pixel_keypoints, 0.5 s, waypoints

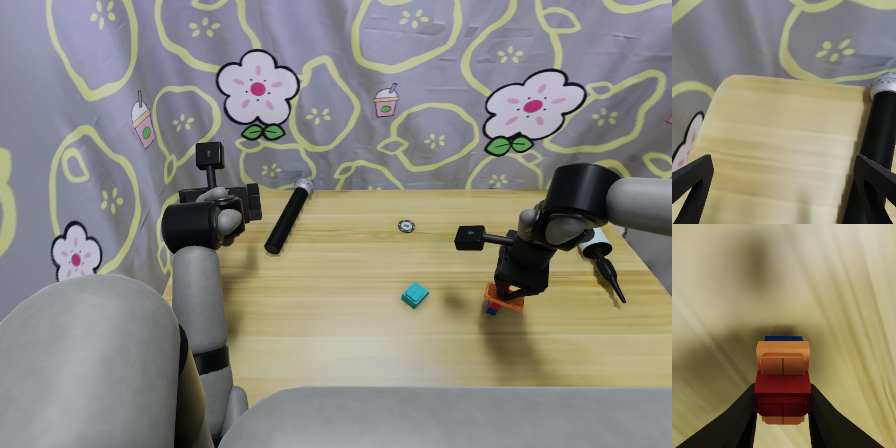R 300 114 586, 0 70 72, 45 -64 63, 31. L -213 -48 658, -11 -22 97, 99 -9 9, 89. Base. Camera 569, 0 -69 -72

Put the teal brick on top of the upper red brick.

R696529502665620489670573514 L379480500421461500365468500 B500500500
